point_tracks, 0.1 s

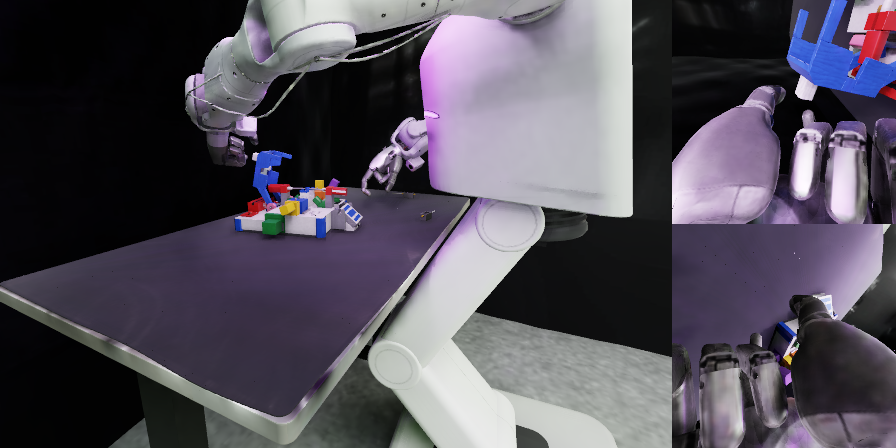R 135 -100 1064, -10 93 -36, 77 -16 -61, 53, tips -44 -64 202, -42 -126 201, -18 -75 99, 1 -78 90, 19 -87 80. L -223 -191 892, 54 12 84, -64 70 31, 35, tips -46 74 198, -44 118 198, -17 75 101, 3 76 93, 21 82 84. Camera 243, 0 -97 -26
0: (381.5, 158.1, 1.107)
1: (369.7, 194.0, 1.087)
2: (389.8, 188.9, 1.042)
3: (-0.044, -0.064, 0.202)
4: (-0.042, -0.126, 0.201)
5: (-0.018, -0.075, 0.099)
6: (0.001, -0.078, 0.090)
7: (0.019, -0.087, 0.080)
10: (210.9, 134.6, 0.792)
11: (243.9, 158.2, 0.901)
12: (255.8, 142.0, 0.883)
13: (-0.046, 0.074, 0.198)
14: (-0.044, 0.118, 0.198)
15: (-0.017, 0.075, 0.101)
16: (0.003, 0.076, 0.093)
17: (0.021, 0.082, 0.084)

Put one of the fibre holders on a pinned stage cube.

0: (392.0, 165.5, 1.064)
1: (377.1, 203.2, 1.060)
2: (398.9, 201.1, 1.011)
4: (-0.041, -0.125, 0.201)
10: (211.0, 134.6, 0.792)
11: (243.8, 158.4, 0.901)
12: (256.1, 141.7, 0.883)
13: (-0.046, 0.075, 0.198)
14: (-0.043, 0.118, 0.198)
